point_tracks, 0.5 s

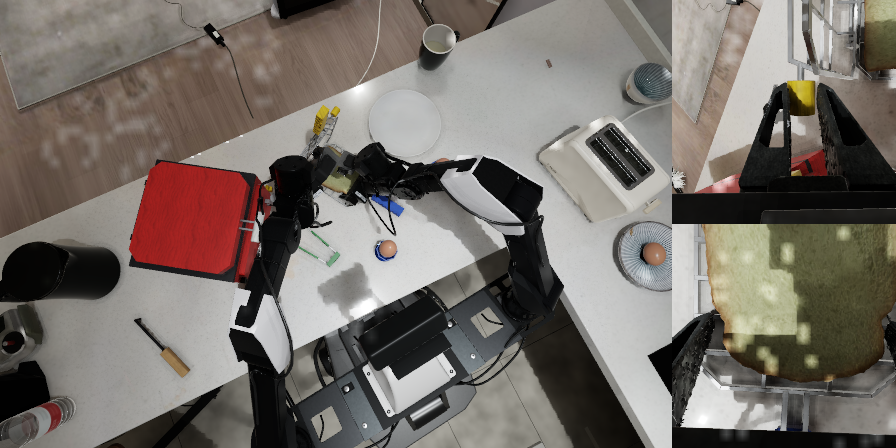R 48 -115 880, -45 -14 88, 54 -83 15, 101. L -86 -132 741, -10 -61 79, 68 54 50, 16. Camera 865, 0 -18 -98
0: (379.0, 182.7, 0.774)
1: (342.0, 200.0, 0.872)
2: (365.4, 163.7, 0.889)
10: (298.6, 194.3, 0.646)
11: (303.9, 171.1, 0.750)
12: (292.1, 161.1, 0.732)

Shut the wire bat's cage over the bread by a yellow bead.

0: (392.6, 184.7, 0.743)
1: (352.0, 202.4, 0.838)
2: (376.0, 164.5, 0.857)
10: (298.5, 194.3, 0.646)
11: (303.2, 170.5, 0.749)
12: (292.7, 161.7, 0.733)
